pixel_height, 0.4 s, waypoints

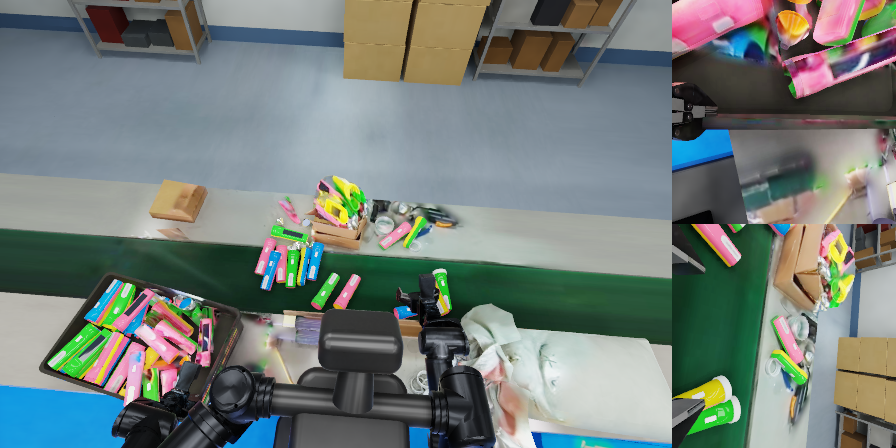R 302 1217 565, -6 58 81, 100 -2 8, 107. L -415 1274 203, 5 95 32, 96 4 -29, 0. Camera 1388, 1 82 57, 100 -2 0

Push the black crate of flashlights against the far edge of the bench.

L209400114499497496500
